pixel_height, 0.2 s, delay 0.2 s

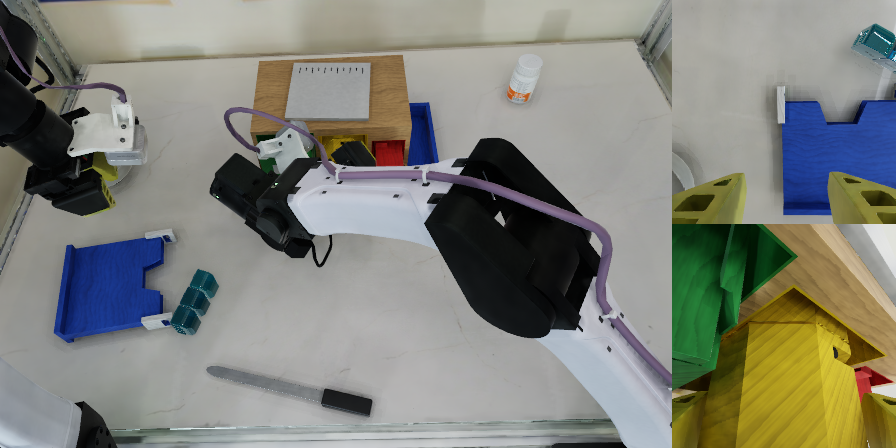R -16 548 455, 40 39 83, 71 -71 0, 72. L -316 465 361, 22 97 6, 18 2 -98, 40. Camera 619, -4 84 54, 100 5 0

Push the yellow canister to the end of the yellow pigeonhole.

R347182075502500497499 L108190154500500500499
